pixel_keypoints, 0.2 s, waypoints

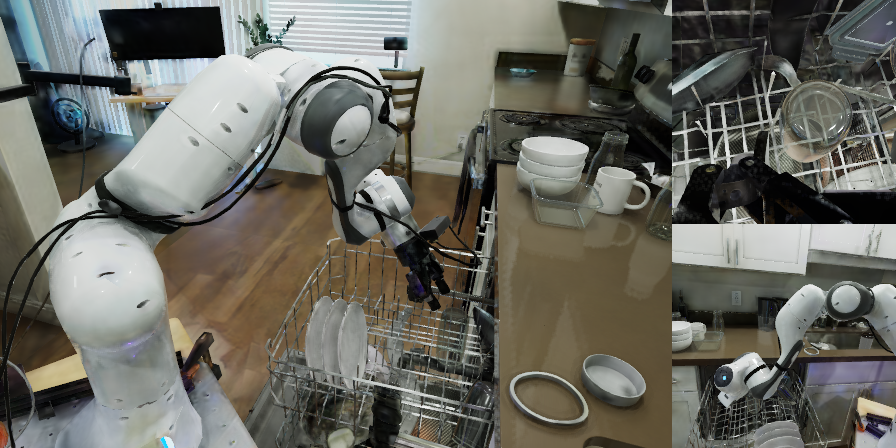R 250 182 1009, 52 86 -2, -46 26 -85, 89. Camera 493, 1 -88 -48

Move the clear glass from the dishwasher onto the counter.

R578548506610600510597629503
